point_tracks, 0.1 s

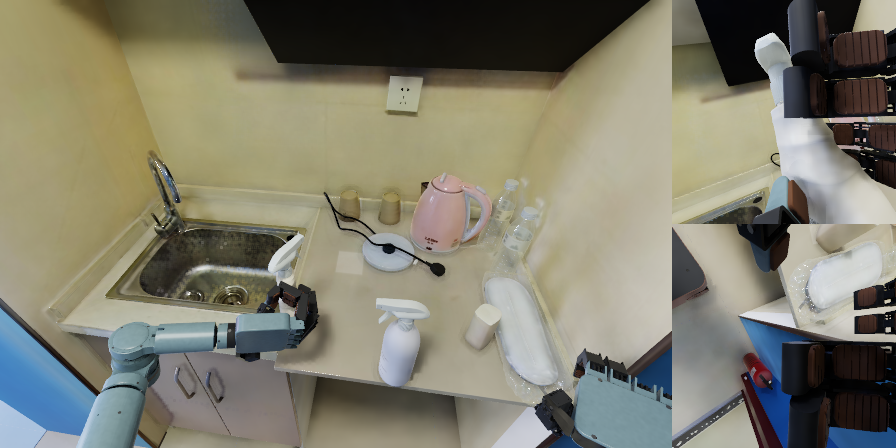R 377 291 503, 10 73 68, -86 41 -31, 85, tips -76 -61 117, -97 -158 118, -74 -171 114, -14 -81 61, 5 -92 52. L -101 150 670, -9 -69 72, 98 -18 -4, 37, tips -71 78 104, -78 129 113, -52 133 110, -12 82 61, 8 92 53. Base. Camera 686, 0 -78 -63
0: (613.3, 378.2, 0.422)
1: (596.1, 389.9, 0.519)
2: (554.3, 429.1, 0.487)
3: (-0.076, -0.061, 0.117)
4: (-0.097, -0.158, 0.118)
5: (-0.074, -0.171, 0.114)
6: (-0.014, -0.081, 0.061)
7: (0.005, -0.092, 0.052)
10: (286.9, 351.7, 0.583)
11: (301.2, 293.5, 0.669)
12: (274.6, 298.1, 0.671)
13: (-0.071, 0.078, 0.104)
14: (-0.078, 0.129, 0.113)
15: (-0.052, 0.133, 0.110)
16: (-0.012, 0.082, 0.061)
17: (0.008, 0.092, 0.053)
base: (0.000, 0.000, 0.000)

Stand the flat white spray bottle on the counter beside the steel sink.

0: (613.2, 378.4, 0.421)
1: (596.1, 389.8, 0.520)
2: (553.9, 429.4, 0.486)
3: (-0.075, -0.061, 0.117)
6: (-0.014, -0.081, 0.062)
7: (0.006, -0.092, 0.053)
10: (286.2, 348.6, 0.576)
11: (296.4, 291.0, 0.662)
12: (278.3, 294.2, 0.664)
13: (-0.072, 0.077, 0.105)
